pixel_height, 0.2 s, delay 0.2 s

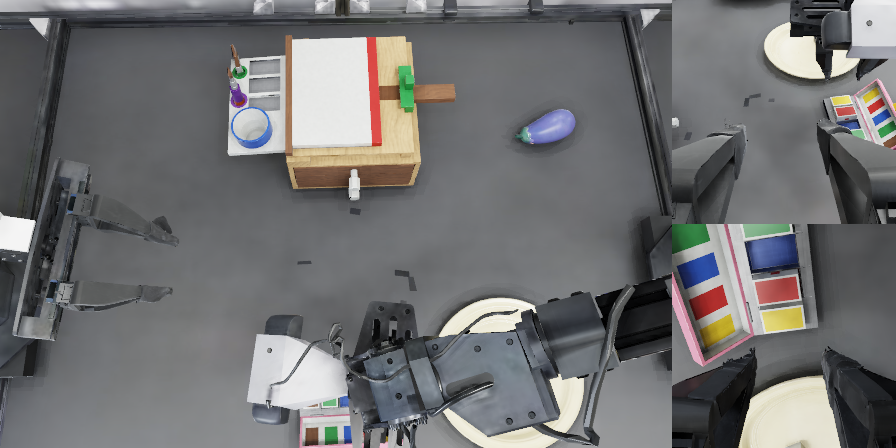R 46 606 11, 3 100 2, 11 -2 99, 36. L -160 464 111, 95 31 -7, -8 1 -100, 40. Camera 679, -1 95 30, 100 1 0

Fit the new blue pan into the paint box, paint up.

R436388075507536502499 L161264216500500500501
